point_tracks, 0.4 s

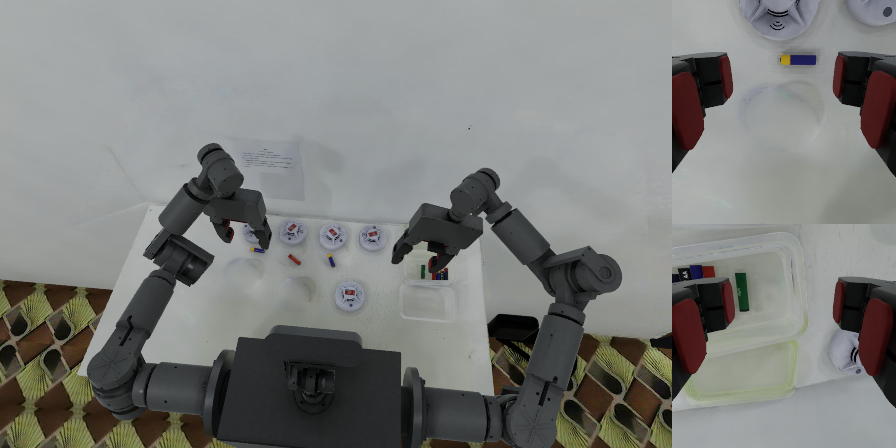R 253 121 1333, -22 49 84, -96 -25 -10, 106. L -293 51 1356, 0 47 88, 97 20 -10, 106. Camera 1271, 1 -53 -85
0: (429.3, 244.9, 1.231)
1: (432.5, 266.2, 1.339)
2: (395.7, 256.8, 1.326)
10: (239.5, 222.1, 1.250)
11: (265.3, 243.3, 1.349)
12: (228.8, 235.5, 1.363)

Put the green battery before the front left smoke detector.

0: (432.0, 243.3, 1.229)
1: (438.1, 264.6, 1.334)
2: (400.3, 256.4, 1.329)
10: (239.4, 222.1, 1.250)
11: (265.3, 243.3, 1.350)
12: (228.8, 235.5, 1.363)
